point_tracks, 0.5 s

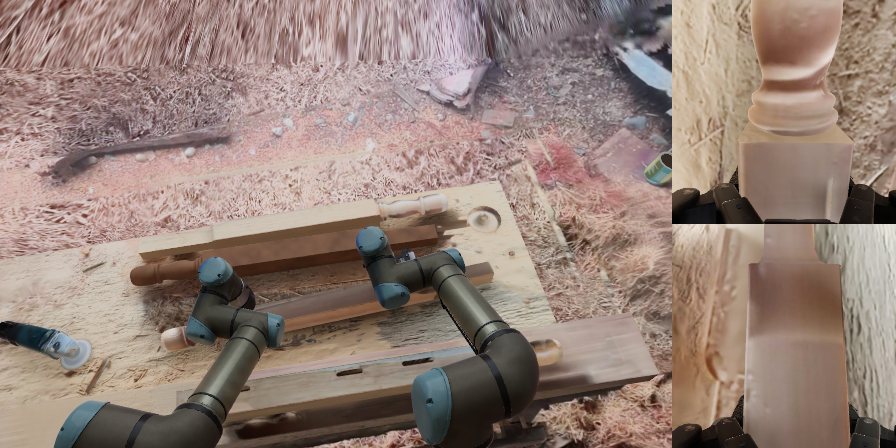R 171 193 1587, 28 49 82, 20 81 -56, 68. L -223 275 1562, 21 52 83, -20 -81 56, 68. Camera 1483, -5 -55 -83
0: (386.8, 273.8, 1.489)
1: (391.5, 278.2, 1.612)
2: (399.5, 304.9, 1.563)
10: (242.2, 304.4, 1.462)
11: (255.3, 307.4, 1.586)
12: (259.1, 335.6, 1.538)

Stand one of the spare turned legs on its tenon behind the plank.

0: (387.0, 273.3, 1.483)
1: (393.4, 283.3, 1.596)
2: (397.8, 298.0, 1.570)
10: (241.7, 303.5, 1.458)
11: (256.0, 312.3, 1.572)
12: (258.1, 327.6, 1.546)
